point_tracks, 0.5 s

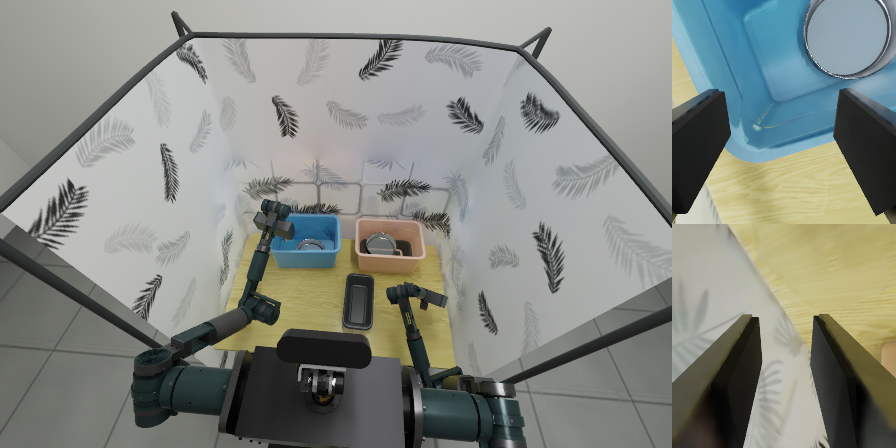R 390 301 1212, 49 29 82, -80 -22 55, 22. L -244 57 1279, -1 43 90, 94 31 -14, 50. Camera 1281, 1 -62 -78
0: (424.0, 294.6, 1.113)
1: (436.1, 299.1, 1.200)
2: (426.1, 295.5, 1.223)
10: (274.6, 225.4, 1.170)
11: (287.0, 239.6, 1.274)
12: (272.3, 234.6, 1.284)

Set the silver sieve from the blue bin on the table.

0: (424.0, 294.6, 1.113)
1: (436.2, 299.1, 1.200)
2: (426.1, 295.5, 1.223)
10: (290.8, 230.9, 1.273)
11: (301.0, 240.1, 1.384)
12: (287.8, 239.6, 1.385)
